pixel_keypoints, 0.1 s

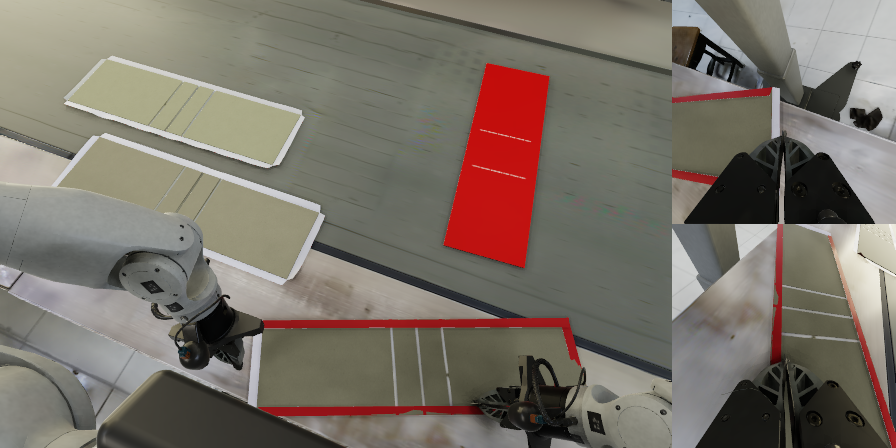R 232 292 704, -57 23 79, -1 -96 27, 0. L -159 233 712, 24 74 63, -97 13 21, 0. Camera 771, 0 -49 -87

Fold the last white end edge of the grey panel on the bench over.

R710779500641776500640756500 L375646504400711504411710504
